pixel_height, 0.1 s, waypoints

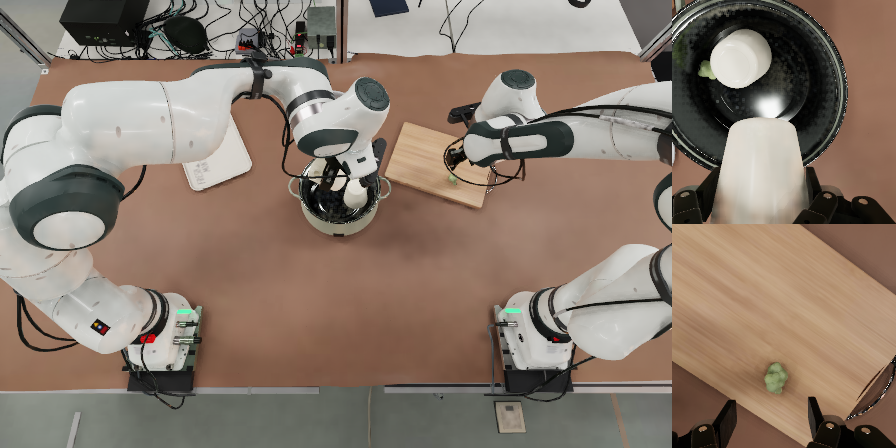R 382 917 533, 0 100 0, 97 0 26, 63. L -29 808 441, -25 97 7, -30 -1 -95, 71. Camera 1037, -1 94 35, 100 1 0

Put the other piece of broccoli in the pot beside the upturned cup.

R462165120500499500499 L328178211496500485459
